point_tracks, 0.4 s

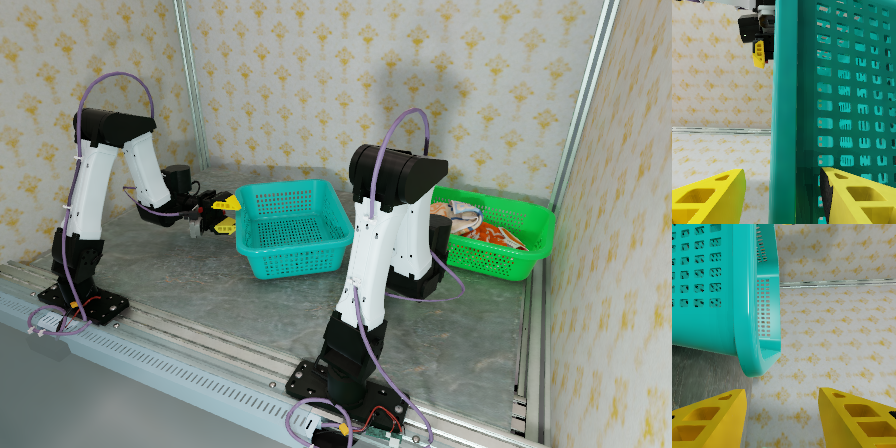R 65 25 927, -67 -34 66, 0 -89 -46, 42. L -246 -20 1055, 93 19 -32, -3 89 45, 42. Camera 596, 0 -87 -49
0: (409.5, 257.4, 0.849)
1: (365.6, 248.1, 0.942)
2: (366.6, 222.9, 0.913)
10: (196.4, 207.4, 1.093)
11: (237.4, 227.2, 1.069)
12: (235.6, 204.6, 1.041)

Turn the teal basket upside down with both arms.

0: (409.5, 257.4, 0.848)
1: (365.7, 248.0, 0.942)
2: (366.7, 223.0, 0.913)
10: (195.5, 207.6, 1.091)
11: (237.5, 226.9, 1.070)
12: (235.3, 204.5, 1.041)
